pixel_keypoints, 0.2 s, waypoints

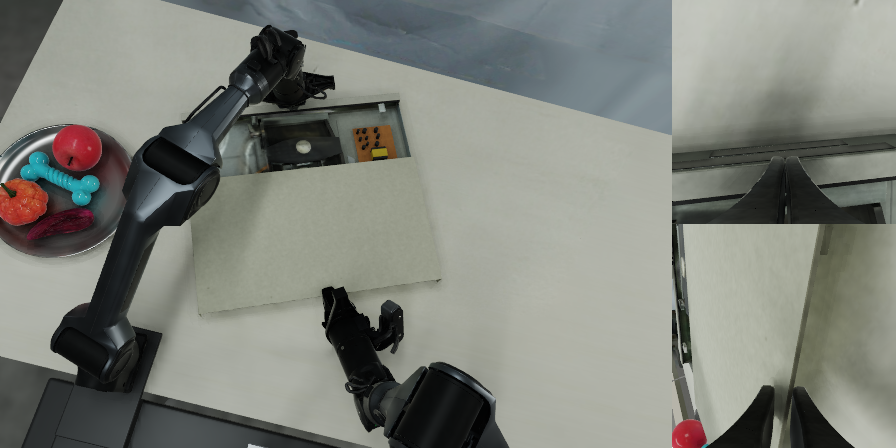R -10 124 921, -34 -60 73, 8 75 65, 8. L -83 -234 1024, 1 13 99, 99 -14 1, 0. Camera 953, 11 -32 -94

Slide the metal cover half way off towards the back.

R521694501495610507497622501 L450297525458336521448338521
